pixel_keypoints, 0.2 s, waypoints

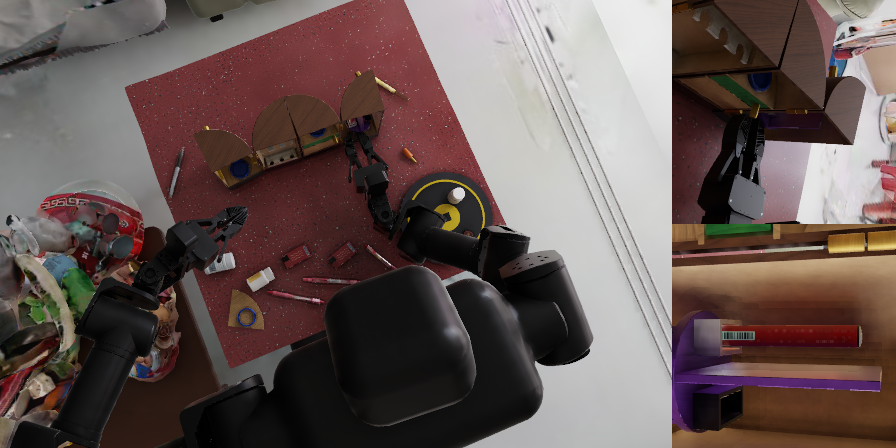R 46 -220 1337, -32 -91 27, 95 -32 4, 14. L -196 -21 1106, 64 -55 55, 69 71 -9, 0. Camera 1349, 0 -13 -99

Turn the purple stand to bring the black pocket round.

R536437499508380498532367499 L362534500410490500403480500
